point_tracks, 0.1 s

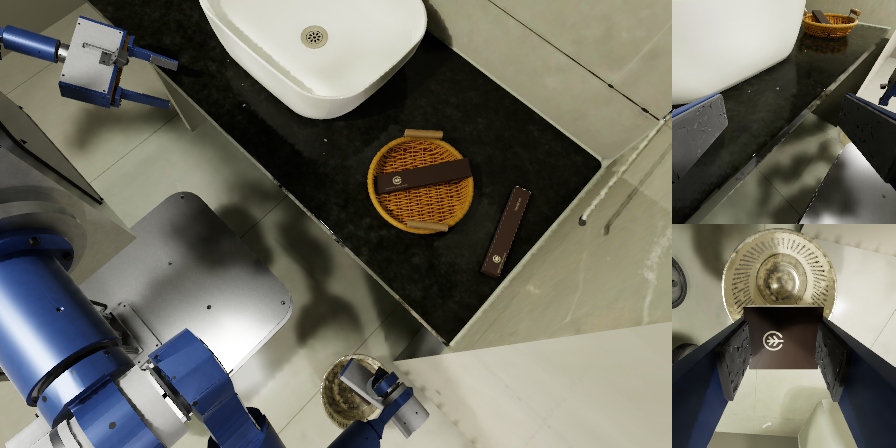R 74 411 1060, -5 40 91, 81 55 -20, 41. L -342 -284 876, 91 18 38, -6 94 -32, 86. Base. Camera 820, 0 -32 -95
0: (372.6, 389.5, 0.950)
1: (356.1, 384.3, 1.066)
2: (376.4, 399.9, 1.054)
10: (100.8, 64.2, 0.830)
11: (161.9, 105.9, 0.858)
12: (171.5, 61.9, 0.893)
base: (0.000, 0.000, 0.000)

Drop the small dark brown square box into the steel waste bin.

0: (372.6, 389.0, 0.951)
1: (362.9, 389.0, 1.062)
2: (369.6, 394.2, 1.058)
10: (100.9, 64.2, 0.830)
11: (162.0, 105.9, 0.858)
12: (171.6, 61.8, 0.893)
base: (0.000, 0.000, 0.001)
